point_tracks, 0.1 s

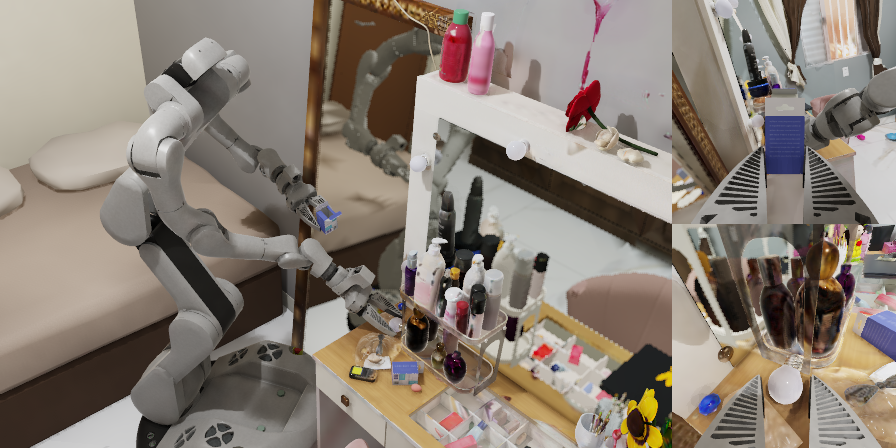R 175 297 2111, 77 63 12, -37 60 -71, 61. L -32 -6 2207, 58 60 -55, -81 48 -33, 51. Camera 1579, 0 -83 -56
0: (363.9, 299.1, 2.096)
1: (399.0, 314.5, 2.140)
2: (390.5, 333.5, 2.082)
10: (304.2, 199.6, 2.273)
11: (316.2, 227.7, 2.195)
12: (334.9, 216.7, 2.219)

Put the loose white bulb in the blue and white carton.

0: (365.2, 299.7, 2.096)
1: (400.4, 314.9, 2.141)
2: (391.8, 334.3, 2.082)
10: (304.2, 199.5, 2.273)
11: (316.5, 227.5, 2.196)
12: (334.7, 216.8, 2.218)
